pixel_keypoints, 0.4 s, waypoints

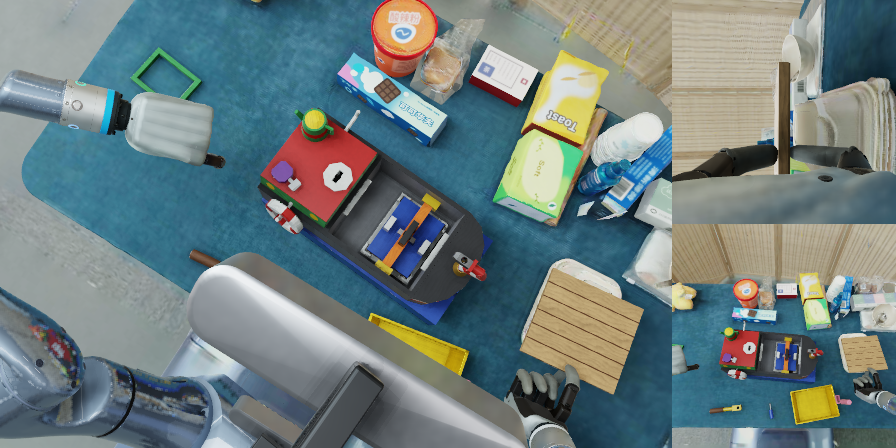R 372 229 943, 72 -66 24, -6 28 96, 10, tips -12 105 109, -27 119 132, -31 81 85, -49 78 81, -63 79 64. L -211 -106 874, -5 33 94, 96 27 -4, 35, tips 18 96 121, 36 127 135, 29 80 71, 47 78 67, 63 84 55. Camera 1083, 0 -17 -99

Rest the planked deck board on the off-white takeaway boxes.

R678794530729714530724714520t500500500 L342332500378402500339385500t500500500i500500500
